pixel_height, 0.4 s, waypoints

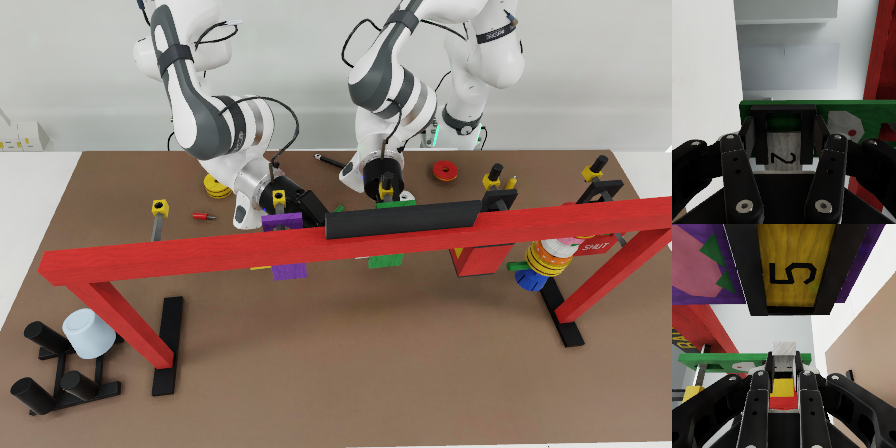R 16 589 383, 74 2 -67, -1 100 1, 21. L 104 587 388, 4 1 -100, -2 -100 -2, 52. Camera 876, 1 81 58, 100 -2 0

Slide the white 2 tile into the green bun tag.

R353242288501499500479 L390241289500500500459
